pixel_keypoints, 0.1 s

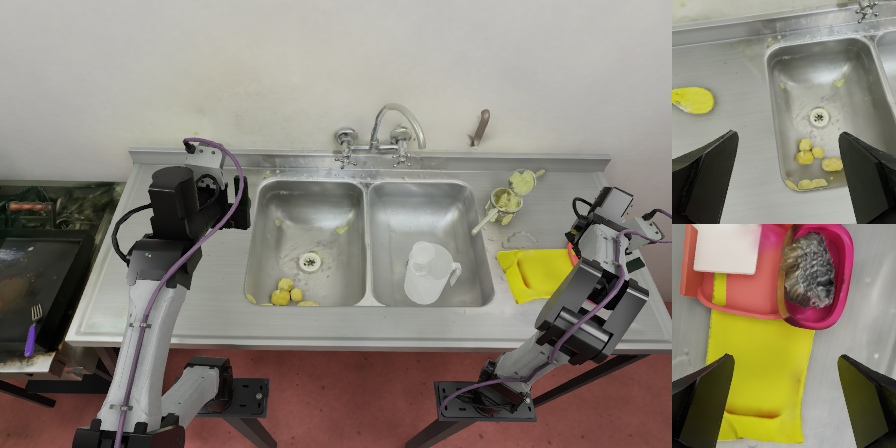R 605 92 965, 66 30 69, 19 82 -54, 85. L -214 -49 800, 15 -53 83, 99 15 -8, 82. Camera 964, 1 -56 -83

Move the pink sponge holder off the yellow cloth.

R751546501755535497780597491 L365513500417468500365457500
